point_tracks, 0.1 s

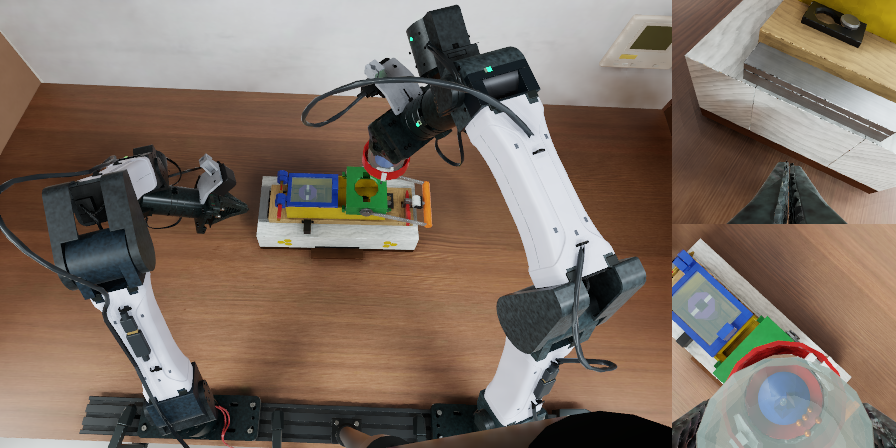R 86 -139 680, -33 5 94, 75 -60 29, 63. L -194 -32 883, 82 9 56, 33 73 -60, 0. Camera 836, 2 -45 -89
0: (431.5, 113.1, 0.567)
1: (371.6, 149.9, 0.668)
2: (409.2, 121.6, 0.692)
10: (180.9, 201.2, 0.816)
11: (242.1, 211.7, 0.877)
12: (240.2, 204.7, 0.889)

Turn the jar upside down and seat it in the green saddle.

0: (431.5, 112.6, 0.567)
1: (380.0, 141.7, 0.673)
2: (399.1, 127.6, 0.686)
10: (187.8, 211.7, 0.829)
11: (248.3, 222.1, 0.886)
12: (246.5, 215.6, 0.899)
